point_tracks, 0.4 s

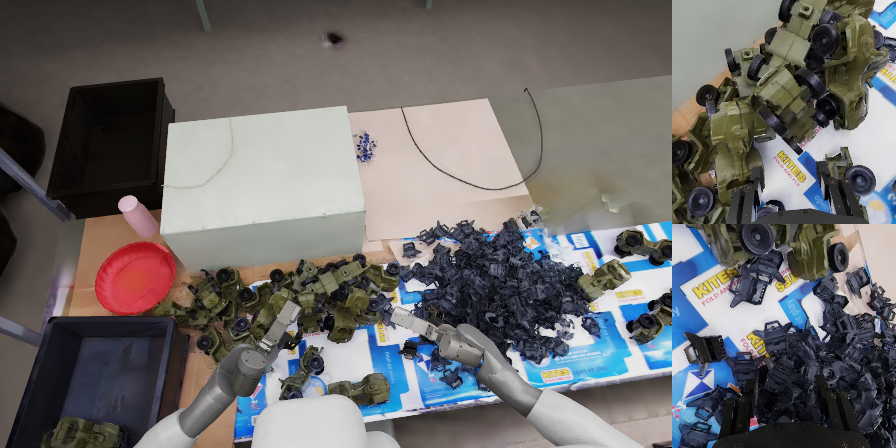R 253 271 1193, -8 -2 100, 34 -94 1, 53. L -128 283 1158, 25 -14 96, 86 49 -16, 52. Camera 1352, -1 -49 -87
0: (440.9, 333.0, 1.074)
1: (422.6, 333.6, 1.193)
2: (431.5, 308.9, 1.194)
10: (271.0, 347.1, 1.043)
11: (300.1, 335.7, 1.152)
12: (277.5, 321.7, 1.164)

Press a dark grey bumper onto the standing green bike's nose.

0: (452.5, 345.4, 1.095)
1: (444.4, 354.3, 1.206)
2: (438.0, 328.4, 1.219)
10: (312.9, 366.5, 1.036)
11: (330.7, 376.0, 1.138)
12: (317.0, 352.0, 1.161)
